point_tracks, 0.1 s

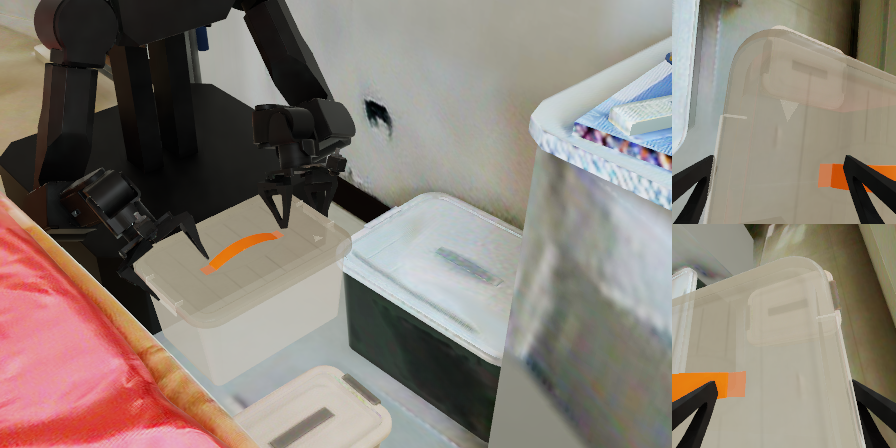R -257 83 1375, 64 77 8, -73 64 -25, 100. L -60 -8 1489, 11 99 2, -61 8 -78, 100. Camera 1263, 0 -81 -59
0: (131.5, 218.2, 1.365)
1: (207.6, 250.7, 1.390)
2: (150.8, 298.1, 1.360)
10: (294.9, 152.3, 1.487)
11: (280.0, 222.1, 1.442)
12: (323.6, 216.8, 1.536)

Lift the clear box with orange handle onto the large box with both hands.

0: (160.2, 192.8, 1.337)
1: (238.8, 221.7, 1.366)
2: (186.0, 272.3, 1.329)
10: (305.4, 131.9, 1.455)
11: (290.2, 199.8, 1.400)
12: (333.9, 200.4, 1.493)
